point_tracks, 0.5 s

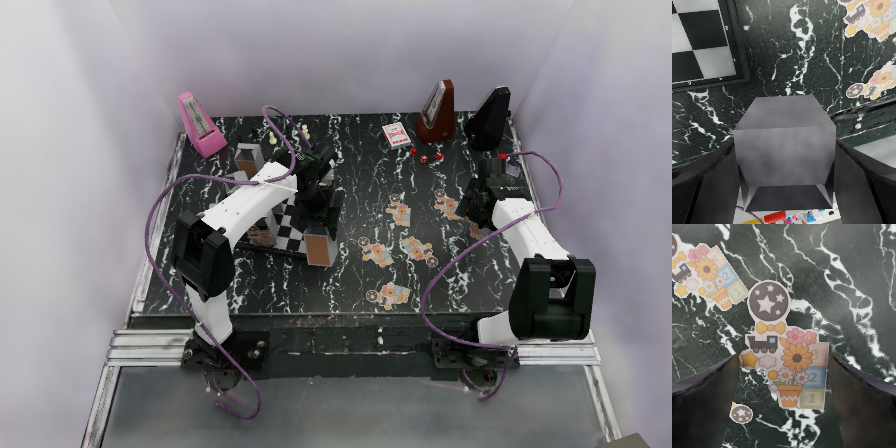R 375 -13 971, 31 0 95, 86 42 -28, 72. L -36 21 921, 24 44 87, 95 8 -30, 62. Camera 956, -3 -48 -88
0: (482.1, 218.2, 0.857)
1: (462.4, 211.6, 0.984)
2: (496.5, 226.3, 0.958)
10: (306.5, 209.4, 0.817)
11: (337.1, 233.8, 0.909)
12: (306.0, 231.0, 0.934)

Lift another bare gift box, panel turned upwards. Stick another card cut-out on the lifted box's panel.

0: (472.3, 227.7, 0.805)
1: (447.8, 217.3, 0.930)
2: (483.4, 227.8, 0.914)
10: (318.7, 212.8, 0.816)
11: (347.3, 244.8, 0.895)
12: (316.2, 246.3, 0.914)
